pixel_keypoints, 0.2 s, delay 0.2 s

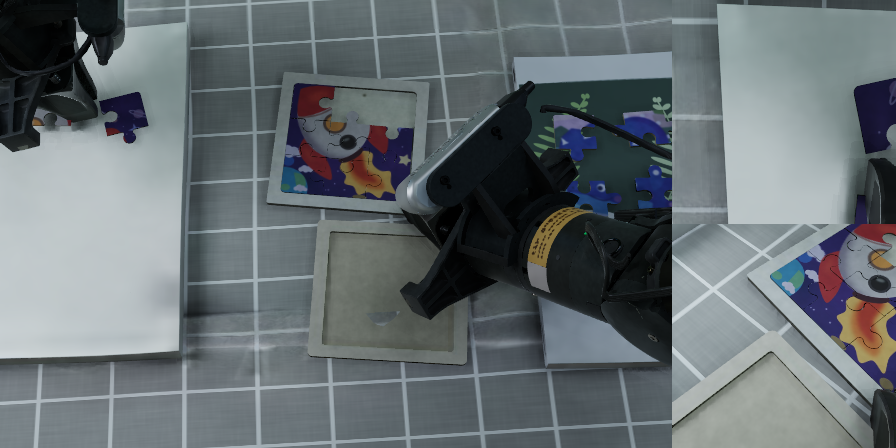R 60 -9 775, -54 -21 82, 71 -64 30, 0. L -182 -88 787, 29 39 87, 7 90 -42, 7. Camera 711, -2 -43 -90

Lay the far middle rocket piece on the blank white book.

R703539500 L154185510247347509248307506
